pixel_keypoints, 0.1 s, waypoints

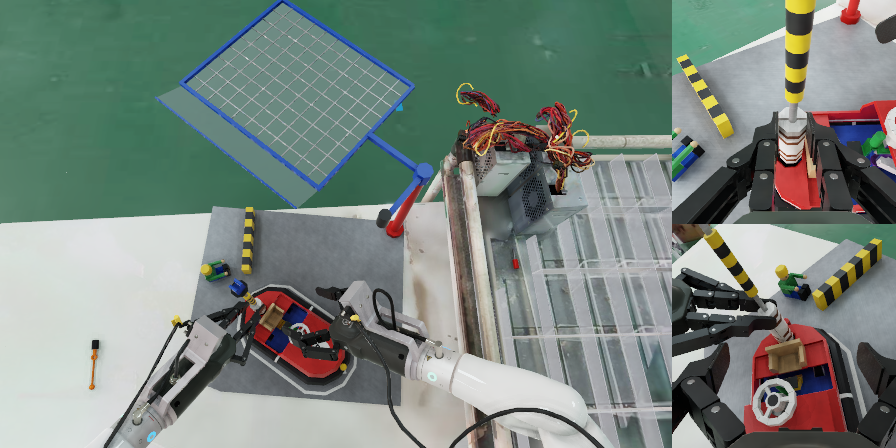R -69 157 757, -81 -21 54, 55 -57 61, 98. L -157 159 791, 47 -50 73, 82 54 -16, 22. Camera 918, 4 -34 -94

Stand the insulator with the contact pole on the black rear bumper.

R517659500442662498482592502 L378689512424627512416617508
